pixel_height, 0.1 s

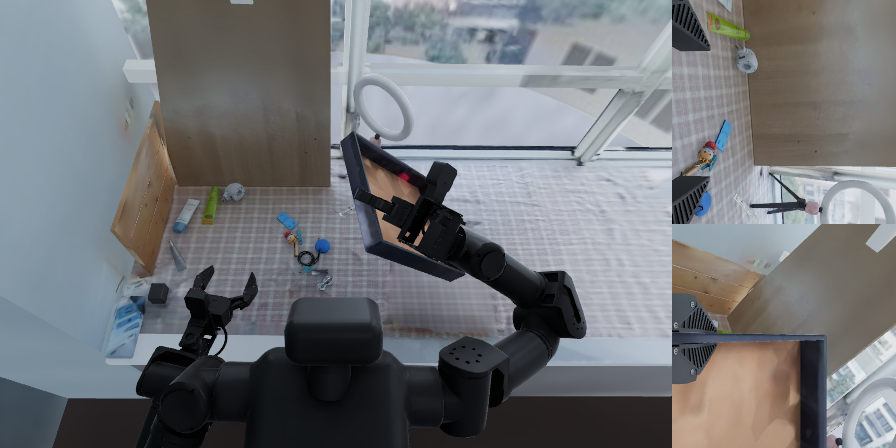R 73 760 557, -56 47 69, 72 69 12, 8. L -262 1022 499, 17 26 95, 98 -1 -17, 108. Camera 1215, 1 85 53, 100 -2 0

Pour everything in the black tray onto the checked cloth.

R362195453501500500492 L235267193
